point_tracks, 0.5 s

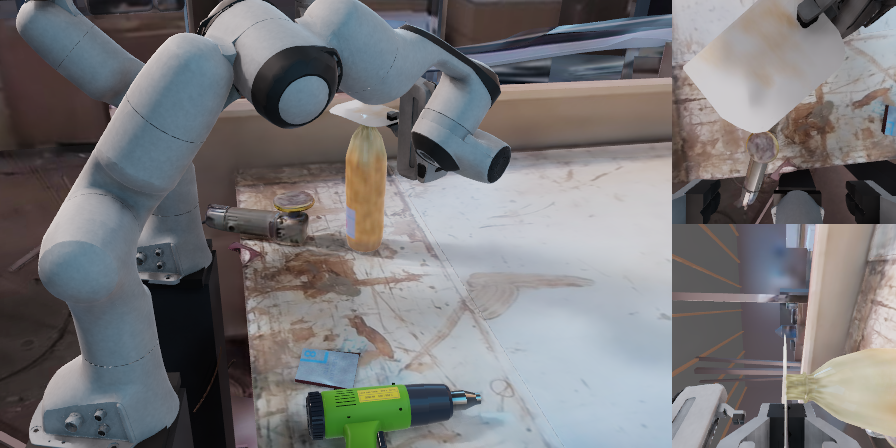R 114 -210 1334, -59 -39 71, 0 88 48, 2. L -37 -285 1315, -3 87 50, 3 50 -87, 78. Camera 781, 0 -88 -48
0: (434.0, 137.4, 1.250)
1: (392.8, 114.8, 1.329)
2: (392.3, 125.1, 1.340)
10: (318.3, 19.7, 1.255)
11: (317.7, 89.1, 1.272)
12: (317.3, 73.8, 1.357)

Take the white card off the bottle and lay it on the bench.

0: (435.7, 127.4, 1.239)
1: (394.0, 105.6, 1.318)
2: (393.6, 115.1, 1.328)
10: (318.2, 19.7, 1.255)
11: (317.7, 89.1, 1.272)
12: (317.2, 73.7, 1.357)
